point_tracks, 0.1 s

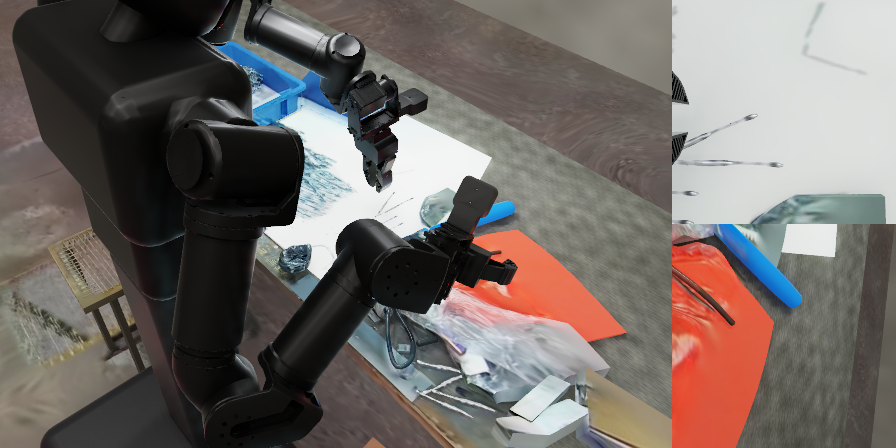R 240 48 1018, 47 -4 88, 81 42 -41, 94. L 91 -88 1328, 9 66 75, 58 57 -58, 17. Camera 924, 0 -71 -70
0: (459.2, 258.8, 0.912)
1: (449.4, 237.9, 1.042)
2: (511.7, 267.8, 0.995)
10: (375.7, 141.7, 1.239)
11: (383.5, 188.3, 1.317)
12: (372.7, 179.1, 1.339)

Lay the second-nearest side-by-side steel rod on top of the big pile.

10: (383.3, 145.2, 1.236)
11: (390.5, 191.6, 1.315)
12: (379.7, 182.1, 1.337)
